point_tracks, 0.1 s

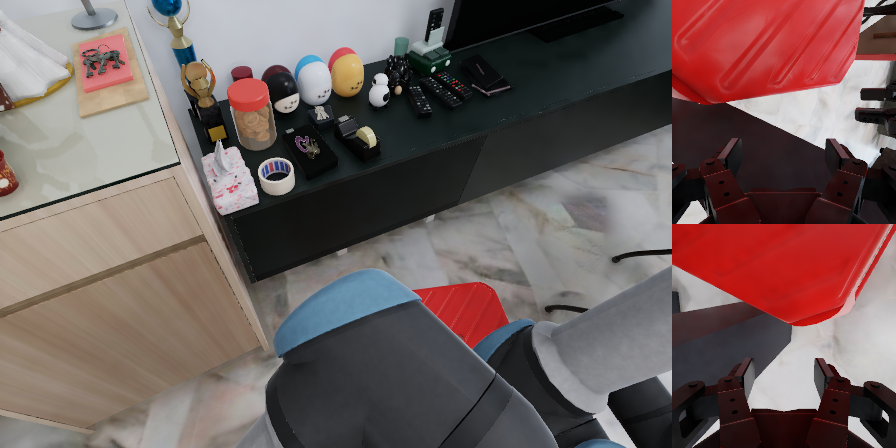R 438 370 743, -24 71 66, 81 -22 54, 49. L 233 388 710, 71 40 58, 69 -54 -47, 68. Camera 859, 0 -59 -81
0: (591.6, 379.7, 0.664)
1: (541.7, 413.7, 0.724)
2: (558.6, 397.1, 0.761)
10: (420.1, 417.3, 0.640)
11: (475.2, 416.3, 0.689)
12: (436.8, 429.2, 0.731)

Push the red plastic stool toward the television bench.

0: (588.8, 380.1, 0.671)
1: (544.7, 408.6, 0.742)
2: (551.6, 401.9, 0.758)
10: (417.6, 417.9, 0.655)
11: (462.6, 419.6, 0.713)
12: (442.8, 426.3, 0.736)
